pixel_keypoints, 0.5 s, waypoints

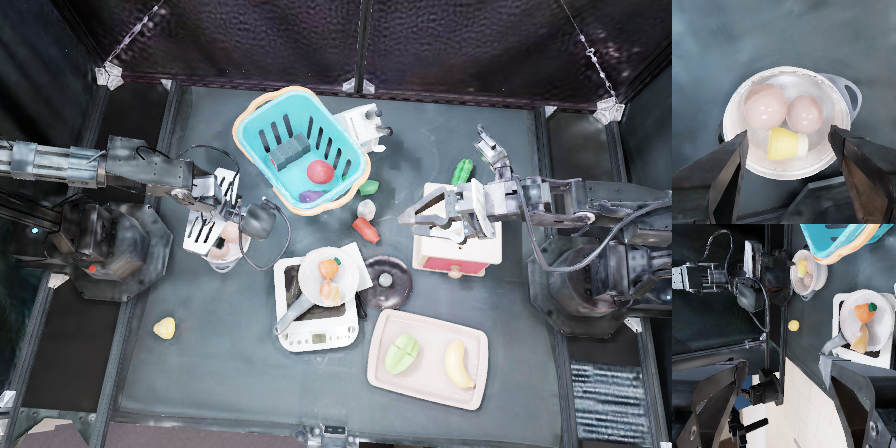R 113 1 671, -89 10 45, 46 29 84, 55. L -206 9 857, 7 35 93, -31 90 -32, 55. Camera 923, 2 -34 -94

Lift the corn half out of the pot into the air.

R663485491570484496585510489 L370465496381528497396480496
